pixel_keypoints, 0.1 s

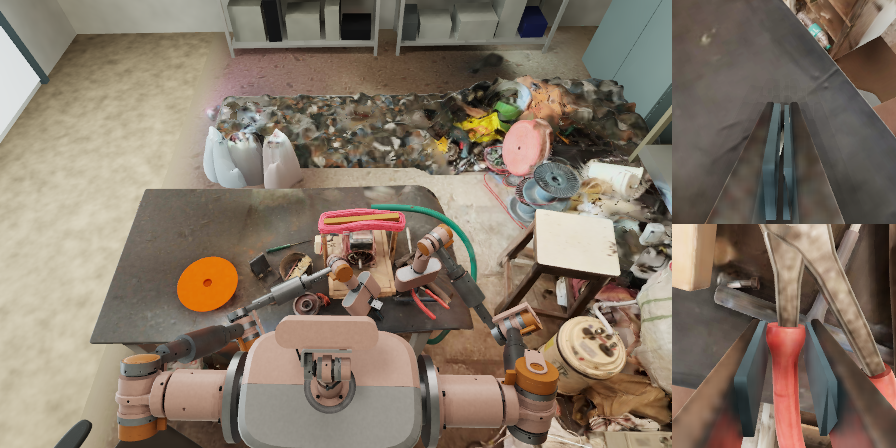R 263 230 1378, 3 56 83, 94 -29 16, 19. L 149 322 1387, 53 70 48, -52 71 -47, 2. Camera 1345, -3 -57 -82

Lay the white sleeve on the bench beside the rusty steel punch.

R579576500573601501578598499 L526606500542640502543636498
